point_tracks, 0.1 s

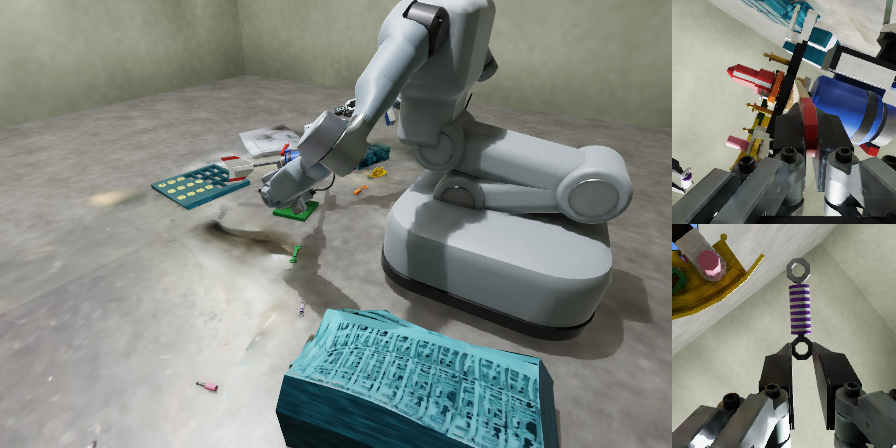R -23 -409 1275, -96 25 -14, 12 -11 -99, 14. L -105 -186 1257, 20 -33 92, -87 38 32, 5. Camera 770, 1 -84 -54
0: (360.5, 106.7, 1.292)
1: (329.2, 115.1, 1.291)
2: (330.2, 111.2, 1.258)
10: (297.4, 179.8, 1.146)
11: (304.4, 174.3, 1.261)
12: (310.1, 171.4, 1.253)

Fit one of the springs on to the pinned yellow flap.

0: (362.5, 114.5, 1.304)
1: (331.5, 122.2, 1.307)
2: (331.6, 120.0, 1.287)
10: (297.4, 179.8, 1.146)
11: (305.0, 174.1, 1.260)
12: (309.6, 171.7, 1.253)
